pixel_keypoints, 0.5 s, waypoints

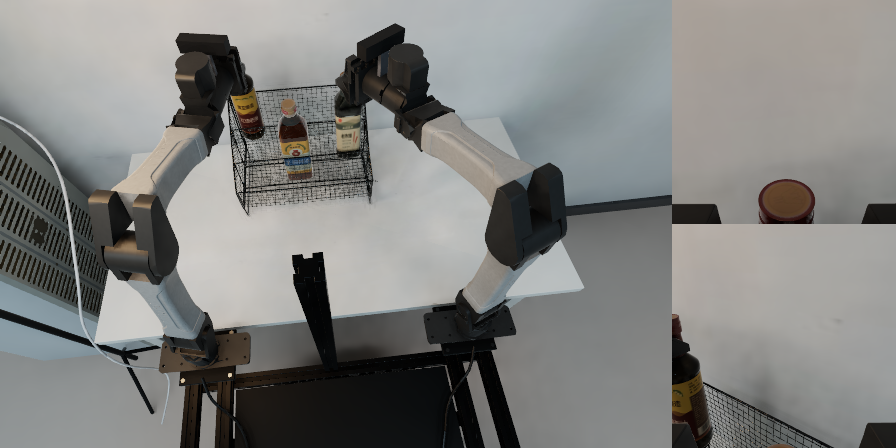R 20 -314 799, -62 -63 47, 78 -54 31, 31. L -229 -356 838, 11 -85 51, 99 9 -7, 26. Camera 893, -2 -49 -87

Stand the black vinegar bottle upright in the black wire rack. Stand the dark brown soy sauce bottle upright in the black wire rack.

R546351553507313551514307539 L394350563410295552402294550
